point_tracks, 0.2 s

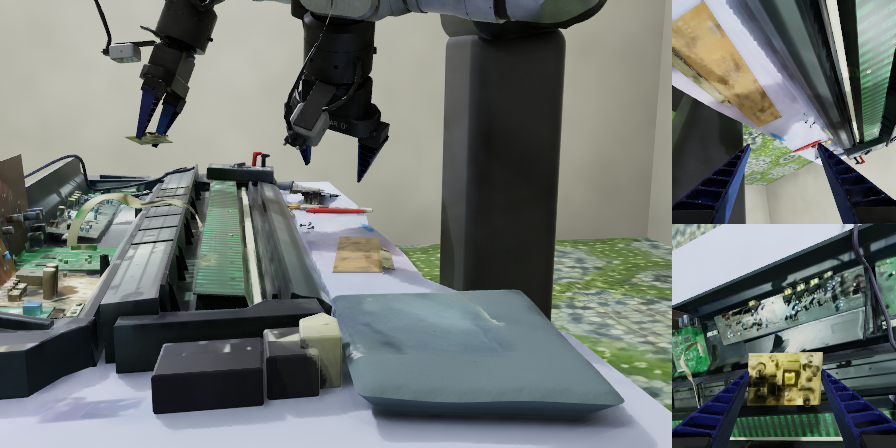R -311 -143 1297, -39 92 -2, 7 6 100, 81. L -4 -79 1103, -6 79 60, -89 -32 32, 80. Camera 259, 0 -98 -20
0: (176.4, 70.9, 1.300)
1: (137.7, 132.1, 1.246)
2: (156.7, 142.3, 1.347)
10: (338.7, 90.8, 1.031)
11: (301.7, 157.1, 1.120)
12: (365.5, 178.0, 1.087)

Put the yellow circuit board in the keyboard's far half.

0: (164.6, 91.0, 1.315)
1: (129.4, 155.4, 1.293)
2: (136.3, 154.6, 1.353)
10: (348.0, 103.9, 1.062)
11: (310.5, 178.8, 1.131)
12: (378.4, 190.5, 1.105)
